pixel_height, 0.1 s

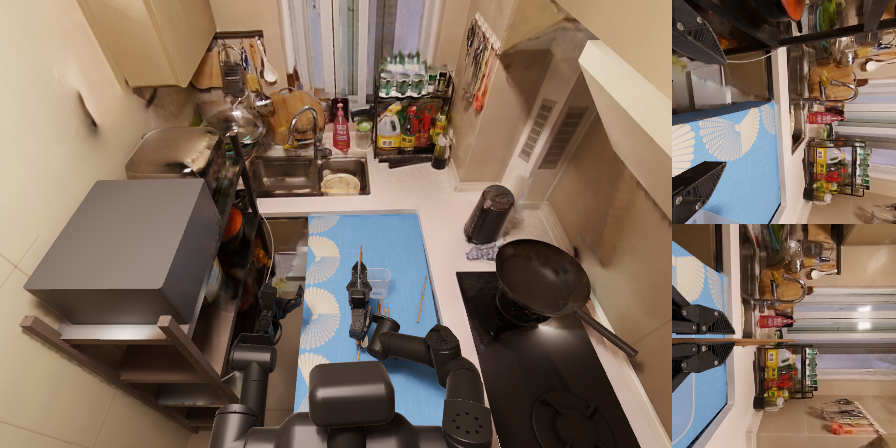R 62 1108 755, 6 -6 100, 100 0 -6, 10. L -214 1116 694, 16 28 94, 99 -1 -17, 108. Camera 1306, -2 75 66, 100 3 0

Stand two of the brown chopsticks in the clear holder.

R360267190500500500490
